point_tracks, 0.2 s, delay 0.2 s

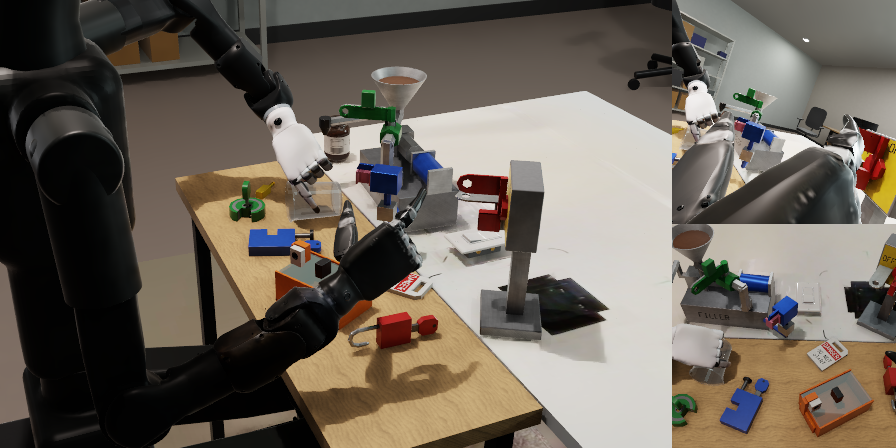R 66 -33 1198, 16 -73 67, 90 -18 -40, 97, tips 18 62 173, 19 170 183, 6 91 124, -9 97 116, -31 110 118. L -46 -46 1604, 36 77 52, 25 46 -85, 68, tips -14 81 165, -13 164 170, -3 111 116, 11 112 111, 34 113 109. Camera 768, 0 -88 -48
0: (372.7, 265.8, 1.118)
1: (345.5, 207.6, 1.221)
2: (423.3, 191.9, 1.175)
3: (0.018, 0.062, 0.173)
4: (0.019, 0.170, 0.183)
5: (0.006, 0.091, 0.124)
6: (-0.009, 0.097, 0.116)
7: (-0.031, 0.110, 0.118)
10: (285.8, 146.0, 1.541)
11: (316.4, 209.7, 1.566)
12: (305.9, 189.0, 1.641)
13: (-0.014, 0.081, 0.165)
14: (-0.013, 0.164, 0.170)
15: (-0.003, 0.111, 0.116)
16: (0.011, 0.112, 0.111)
17: (0.034, 0.113, 0.109)

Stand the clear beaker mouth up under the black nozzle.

0: (372.7, 265.8, 1.118)
1: (345.4, 207.6, 1.221)
2: (423.4, 191.9, 1.175)
10: (278.0, 125.0, 1.532)
11: (307.4, 184.5, 1.572)
12: (300.2, 177.0, 1.608)
13: (-0.014, 0.080, 0.165)
14: (-0.013, 0.165, 0.170)
